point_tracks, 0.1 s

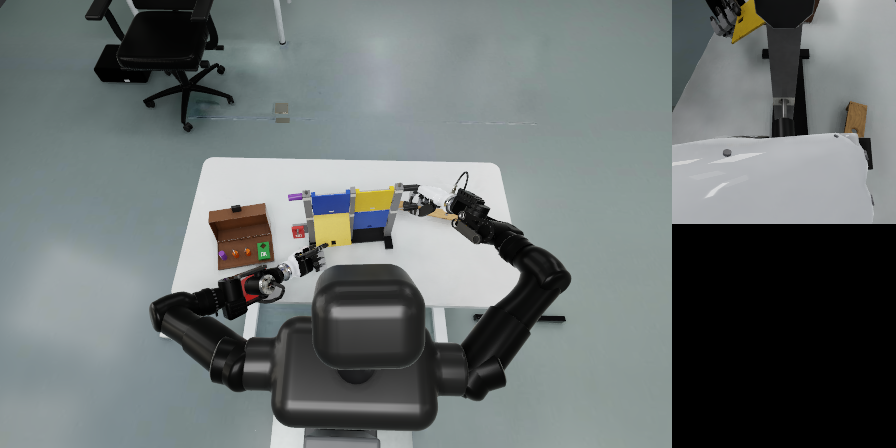R 238 -51 1167, -75 36 55, -9 -88 46, 17, tips -54 118 196, -56 174 188, -64 128 153, -84 130 144, -104 131 134. L -24 64 1157, 75 -66 -1, -3 -5 100, 2, tips 38 135 189, 46 172 196, 56 130 159, 76 134 150, 96 137 141. Camera 1190, -1 -47 -88
0: (444.5, 192.8, 1.102)
1: (411.3, 213.3, 1.159)
2: (409.1, 203.2, 1.176)
3: (-0.054, 0.118, 0.196)
4: (-0.056, 0.174, 0.188)
5: (-0.064, 0.128, 0.153)
6: (-0.084, 0.130, 0.144)
7: (-0.104, 0.131, 0.134)
10: (300.1, 269.2, 1.158)
11: (328.3, 243.8, 1.168)
12: (328.4, 244.5, 1.146)
13: (0.038, 0.135, 0.189)
14: (0.046, 0.172, 0.196)
15: (0.056, 0.130, 0.159)
16: (0.076, 0.134, 0.150)
17: (0.096, 0.137, 0.141)

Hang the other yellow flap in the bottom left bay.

0: (442.5, 193.2, 1.101)
1: (408.9, 211.4, 1.162)
2: (407.7, 206.1, 1.171)
4: (-0.056, 0.173, 0.188)
10: (300.1, 269.2, 1.158)
11: (328.3, 243.8, 1.167)
12: (328.3, 244.5, 1.147)
